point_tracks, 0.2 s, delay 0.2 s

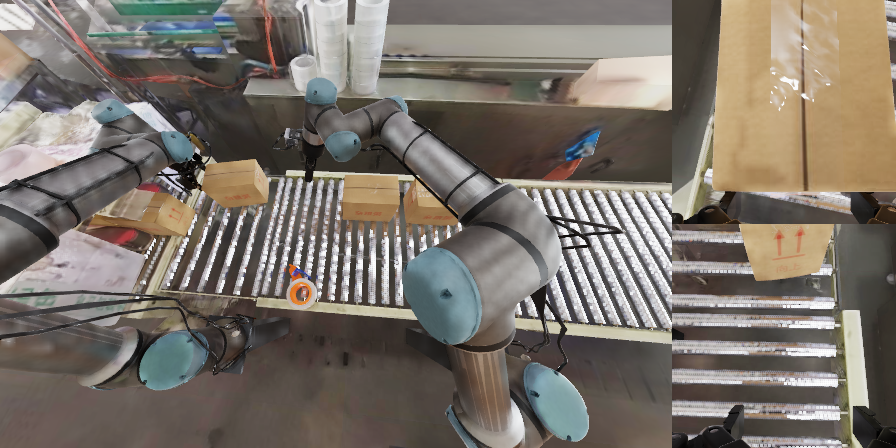R -101 -201 732, -21 37 90, 7 -92 39, 88. L -525 -175 772, 19 37 91, 11 91 -40, 88. Camera 740, -4 -39 -92
0: (312.9, 149.0, 0.623)
1: (307.9, 183.3, 0.711)
2: (311.3, 160.6, 0.753)
10: (178.4, 160.6, 0.663)
11: (204.1, 191.9, 0.750)
12: (208.5, 170.1, 0.793)

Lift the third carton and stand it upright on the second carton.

0: (312.9, 150.8, 0.630)
1: (307.9, 184.7, 0.717)
2: (311.3, 162.0, 0.759)
10: (186.7, 153.9, 0.673)
11: (209.4, 186.1, 0.759)
12: (216.6, 164.7, 0.802)
